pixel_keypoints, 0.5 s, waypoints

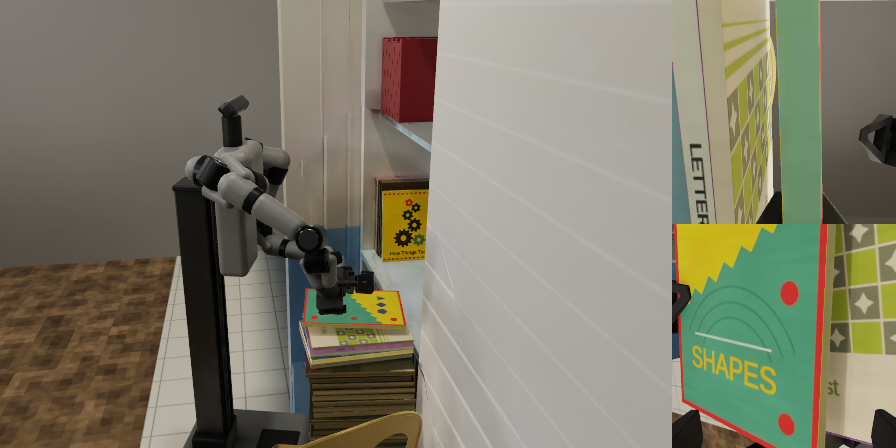R 7 194 1507, 26 44 86, 0 89 -45, 65. L 42 211 1779, 29 35 -89, 3 -93 -36, 11. Camera 883, 0 -94 -34

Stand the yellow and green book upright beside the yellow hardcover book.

R474590484491573485490627495 L527562474529576469529585465
